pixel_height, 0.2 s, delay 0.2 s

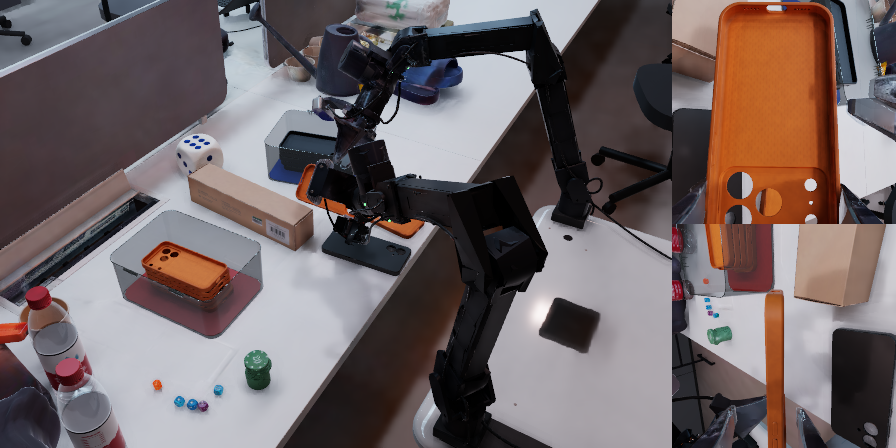R 14 665 1003, -46 70 -55, 35 71 61, 34. L 37 703 930, -21 59 78, 35 -70 62, 74. Camera 853, 0 63 77, 100 0 0

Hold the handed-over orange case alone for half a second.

R337169171502500501499 L355199150500500500488
